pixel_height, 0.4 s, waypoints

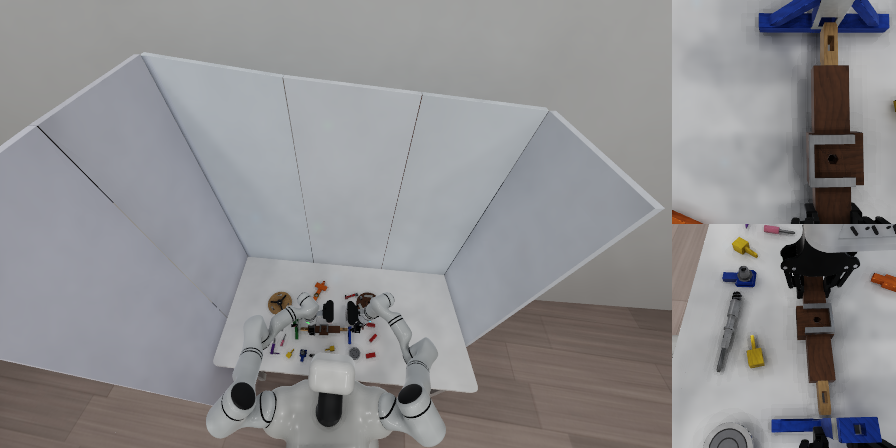R 55 1262 398, -34 94 1, 2 0 100, 24. L -136 1302 401, 0 100 -1, -2 -1 -100, 30. Camera 1334, -1 77 63, 100 2 0

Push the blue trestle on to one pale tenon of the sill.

R353327072500500500476 L315328032500500500470
